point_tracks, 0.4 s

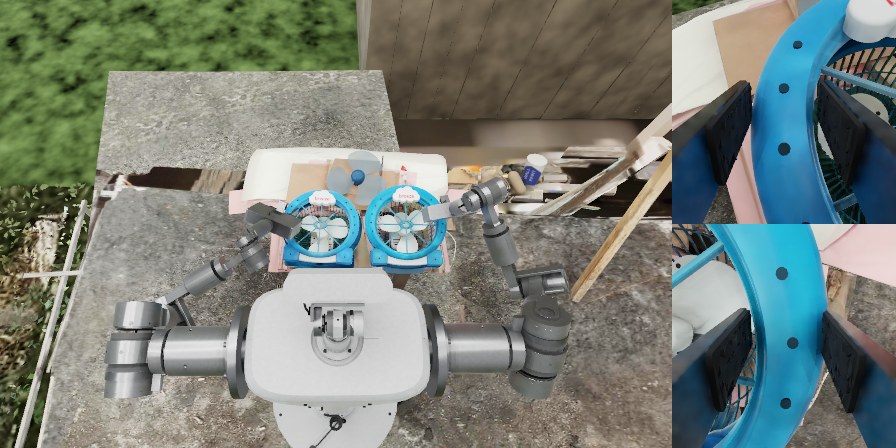R 359 -30 1408, -2 10 100, 98 -18 4, 38. L -160 -53 1435, 32 -31 89, 91 38 -19, 37. Camera 1410, 1 -46 -89
0: (449.8, 210.8, 1.289)
1: (431.3, 216.8, 1.407)
2: (447.7, 213.8, 1.409)
10: (275.3, 219.4, 1.328)
11: (297.8, 212.1, 1.430)
12: (283.5, 206.2, 1.440)

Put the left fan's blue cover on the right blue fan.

0: (449.2, 211.1, 1.294)
1: (436.5, 216.1, 1.413)
2: (442.1, 215.0, 1.413)
10: (276.1, 219.8, 1.332)
11: (293.8, 210.3, 1.437)
12: (288.8, 208.3, 1.441)
